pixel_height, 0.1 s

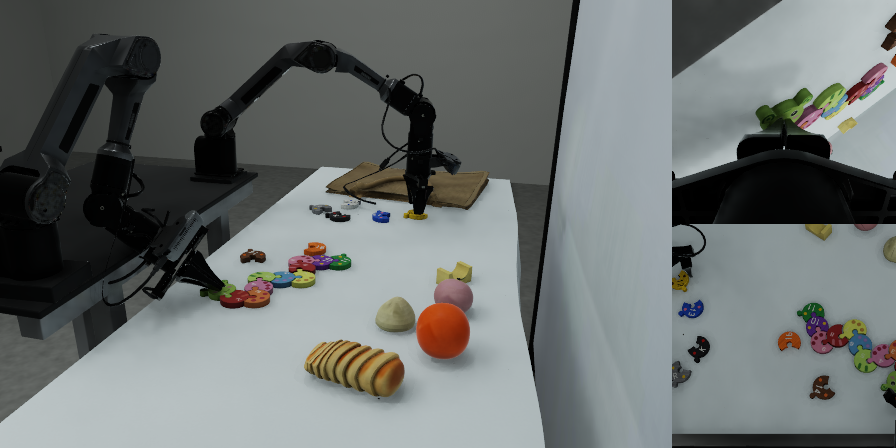R -208 435 899, 79 61 1, 42 -56 72, 0. L 191 426 1313, -1 100 1, -3 -1 100, 67. Camera 459, 0 34 94, 100 0 0

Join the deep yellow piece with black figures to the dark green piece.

R214286019499500504500 L418203034499498498499
